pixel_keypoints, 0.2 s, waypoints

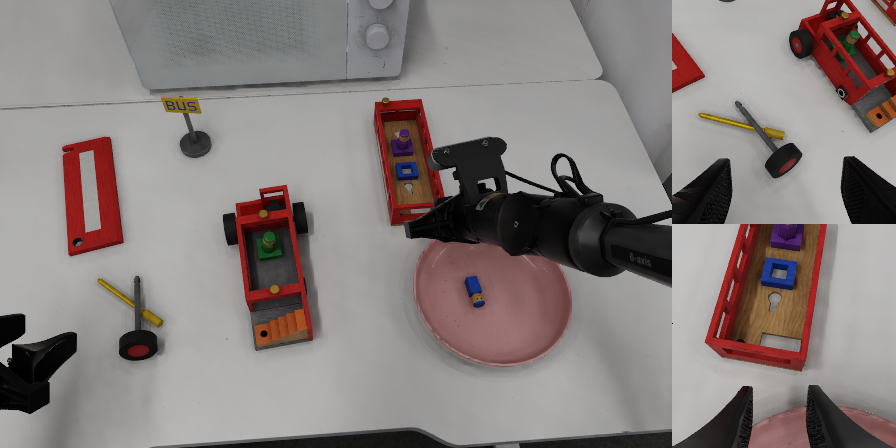R 150 -15 726, -17 -7 98, 97 -20 16, 29. L -293 110 540, 36 -20 91, 92 22 -31, 59. Camera 693, 0 -53 -85

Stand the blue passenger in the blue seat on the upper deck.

R687609459625570467665559462 L108751501238685500175648503
